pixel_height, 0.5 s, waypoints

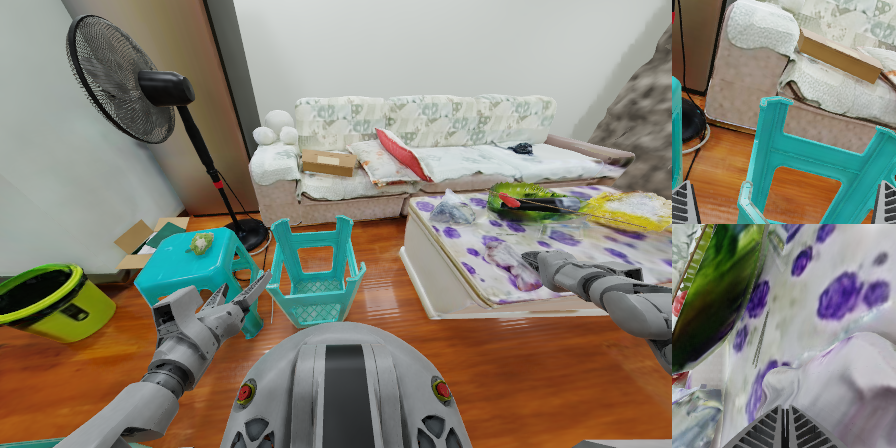R 617 459 411, 32 50 80, 21 79 -58, 1. L -239 431 301, 2 36 93, 95 -31 10, 119. Base. Camera 982, 0 62 79, 100 0 0

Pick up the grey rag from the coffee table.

R510243518473477485501 L247281551 B500500500
